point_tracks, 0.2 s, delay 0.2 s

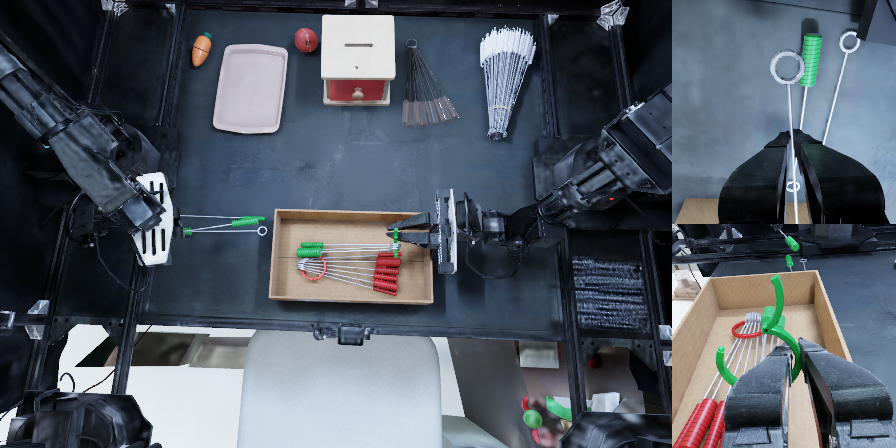R 104 14 753, -99 -2 10, 4 -96 26, 3. L -289 13 753, -3 23 97, -13 -96 23, 1. Camera 831, -1 -25 -97
0: (459.6, 232.9, 0.741)
1: (392.5, 237.5, 0.750)
2: (392.6, 225.6, 0.756)
10: (151.9, 214.2, 0.636)
11: (178.1, 225.4, 0.755)
12: (178.6, 236.7, 0.750)

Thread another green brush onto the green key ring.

0: (459.7, 232.8, 0.741)
1: (392.6, 236.8, 0.751)
2: (392.6, 226.3, 0.756)
10: (188.1, 212.2, 0.598)
11: (211.4, 230.1, 0.716)
12: (219.9, 236.7, 0.711)
